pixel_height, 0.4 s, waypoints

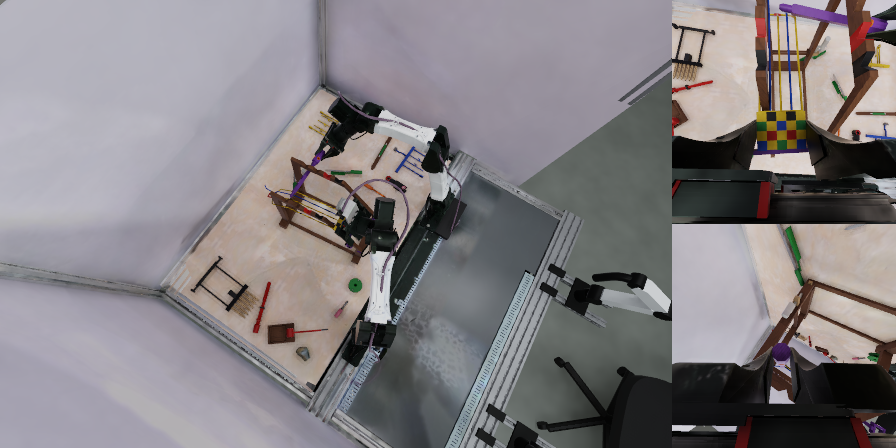R -50 1053 577, -62 78 -10, 72 51 -47, 24. L 31 1024 303, -72 55 43, 49 -5 87, 72. Camera 1298, 1 96 28, 100 -1 0

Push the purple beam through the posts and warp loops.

R333137233502502498476 L344223273500500500459
